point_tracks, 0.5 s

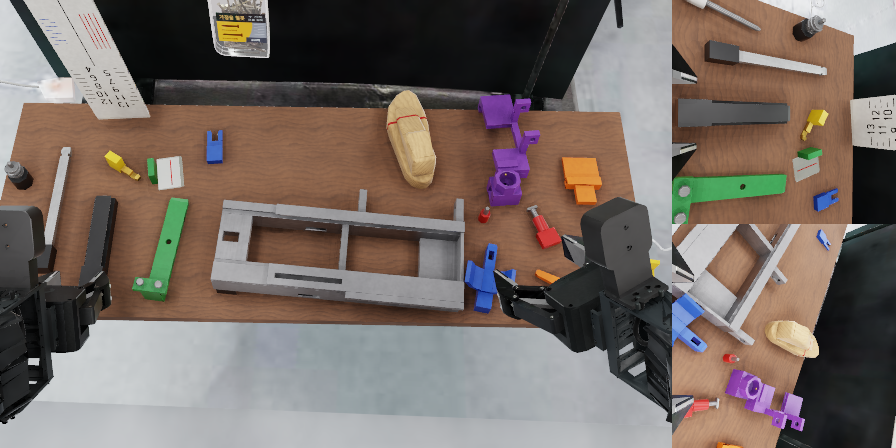R 211 43 790, -36 -35 86, 89 -42 20, 82. L -294 71 836, 1 -25 97, 100 1 -1, 45. Camera 936, 0 -42 -91
0: (608.8, 315.3, 0.687)
1: (492.7, 284.2, 0.780)
2: (571.3, 243.8, 0.800)
10: (34.8, 327.2, 0.720)
11: (105.9, 286.2, 0.836)
12: (48.9, 285.7, 0.837)

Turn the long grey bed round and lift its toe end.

0: (580.9, 262.0, 0.681)
1: (474.6, 275.7, 0.777)
2: (523.6, 225.8, 0.802)
10: (35.1, 326.7, 0.720)
11: (105.6, 285.8, 0.836)
12: (49.3, 285.2, 0.836)
